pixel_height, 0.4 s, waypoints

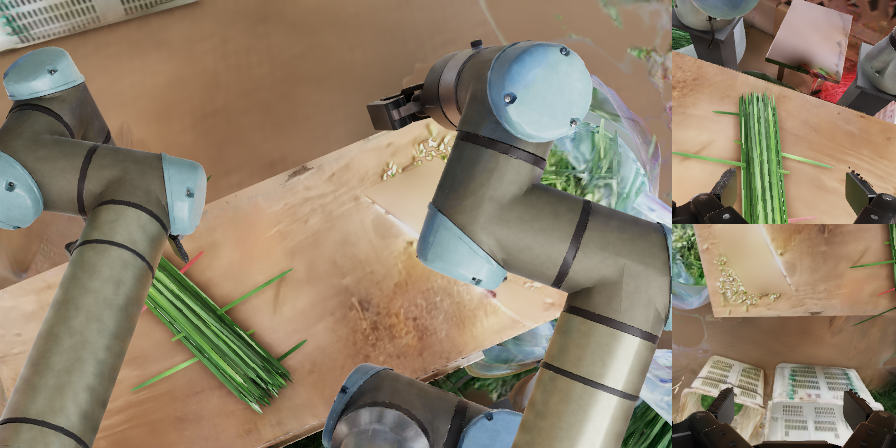R 93 934 466, -20 88 44, -92 -2 -40, 88. L -230 1171 327, 25 84 -48, -76 -13 -63, 87. Camera 1353, 0 95 32, 100 0 0

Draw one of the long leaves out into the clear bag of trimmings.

L115236076474485458500
